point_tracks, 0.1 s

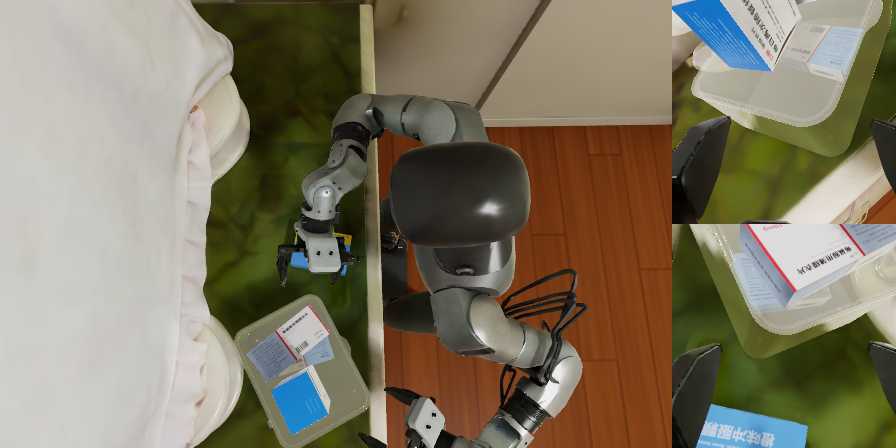R -49 98 823, -14 88 45, -96 -2 -26, 82. L 70 314 779, -82 -25 52, 55 -62 56, 82. Camera 945, 0 -22 -98
0: (316.8, 219.0, 0.770)
1: (336.2, 279.5, 0.837)
2: (279.4, 279.9, 0.810)
10: (445.9, 449.4, 0.717)
11: (392.8, 388.0, 0.808)
12: (362.3, 440.1, 0.751)

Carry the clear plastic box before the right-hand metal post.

0: (316.4, 222.8, 0.782)
1: (335.7, 282.2, 0.848)
2: (279.7, 282.9, 0.821)
10: (441.9, 447.0, 0.730)
11: (390.1, 386.7, 0.820)
12: (359.8, 437.8, 0.763)
